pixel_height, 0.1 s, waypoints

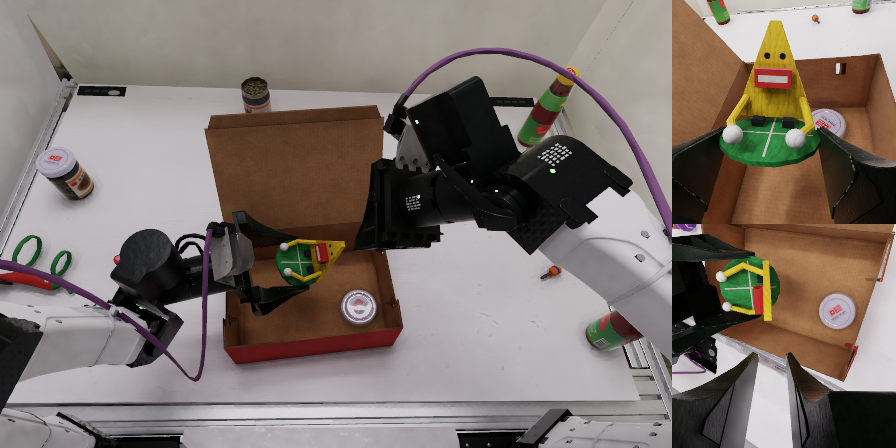R 60 471 256, -51 79 35, 86 46 23, 24. L -38 565 264, 97 0 26, 25 15 -96, 76. Camera 702, 3 86 51, 100 -4 0

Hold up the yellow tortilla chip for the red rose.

R368238232500499500500 L305256148505505493459
